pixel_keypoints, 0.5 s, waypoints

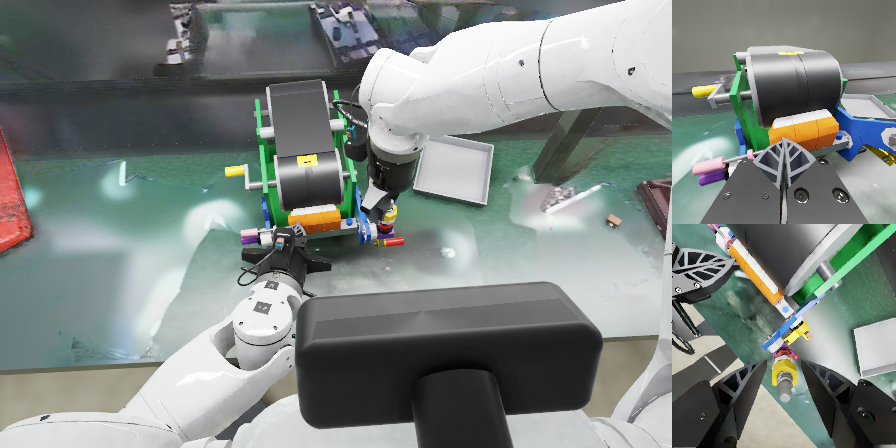R 87 -24 785, -2 54 84, 54 -70 47, 43. L -70 8 846, 11 -57 81, 99 11 -6, 0. Camera 872, 0 -50 -87

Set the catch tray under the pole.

R563397477543490478563449482 L447582480465516483454514483
